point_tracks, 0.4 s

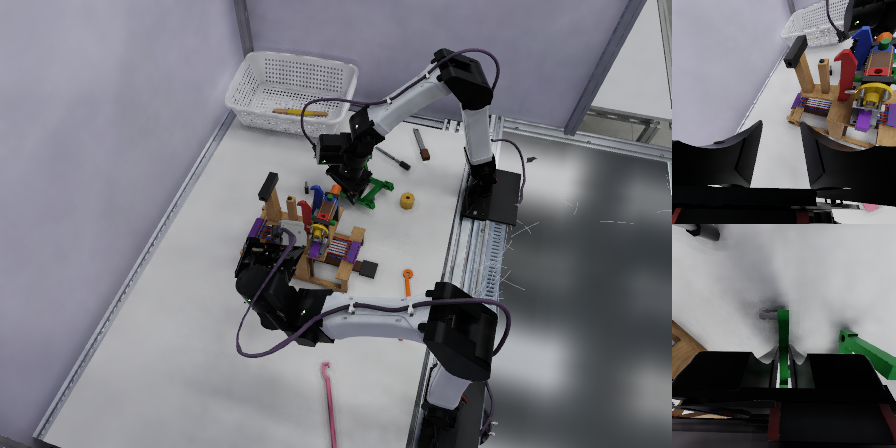R 46 -70 1336, -17 43 88, 65 -62 43, 12. L -148 47 985, -20 -71 67, 92 11 38, 53. Camera 1074, -1 -57 -82
0: (363.2, 174.3, 1.230)
1: (349.4, 201.3, 1.329)
2: (357.1, 194.1, 1.343)
10: (267.2, 297.7, 0.905)
11: (278.6, 249.8, 0.999)
12: (242.2, 246.5, 0.971)

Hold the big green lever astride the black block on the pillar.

0: (364.7, 166.7, 1.205)
1: (351.5, 193.4, 1.306)
2: (356.4, 189.0, 1.315)
10: (294.9, 277.1, 0.891)
11: (299.3, 225.7, 0.974)
12: (269.8, 229.8, 0.964)
